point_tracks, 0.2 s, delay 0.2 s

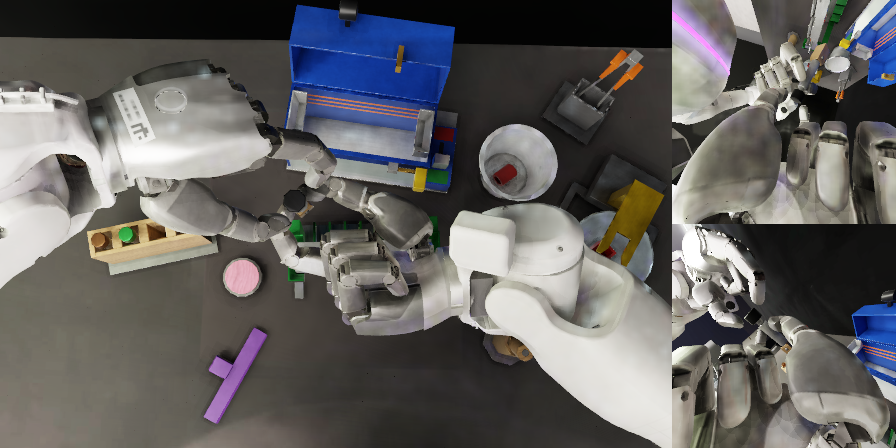R -35 -20 546, -72 -63 -30, 65 -76 3, 11, tips -48 -78 195, -46 -94 195, -29 -70 100, -9 -76 95, 9 -85 85. L -34 -20 510, 50 35 79, 60 -80 -3, 30, tips -47 77 194, -44 115 194, -23 78 97, -4 79 91, 17 85 83. Camera 866, -1 -16 -99
0: (392.2, 284.9, 0.582)
1: (283.8, 214.5, 0.546)
2: (307.3, 187.4, 0.547)
3: (-0.048, -0.078, 0.195)
4: (-0.046, -0.094, 0.195)
5: (-0.029, -0.070, 0.100)
6: (-0.009, -0.076, 0.095)
7: (0.009, -0.085, 0.085)
10: (192.5, 129.3, 0.415)
11: (313.0, 174.0, 0.509)
12: (275.4, 224.1, 0.511)
13: (-0.047, 0.077, 0.194)
14: (-0.044, 0.115, 0.194)
15: (-0.023, 0.078, 0.097)
16: (-0.004, 0.079, 0.091)
17: (0.017, 0.085, 0.083)

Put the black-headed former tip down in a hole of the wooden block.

0: (392.2, 284.8, 0.582)
1: (287.9, 209.7, 0.546)
2: (303.1, 192.1, 0.547)
10: (195.9, 132.1, 0.421)
11: (315.1, 174.9, 0.516)
12: (276.6, 226.0, 0.517)
14: (-0.044, 0.114, 0.194)
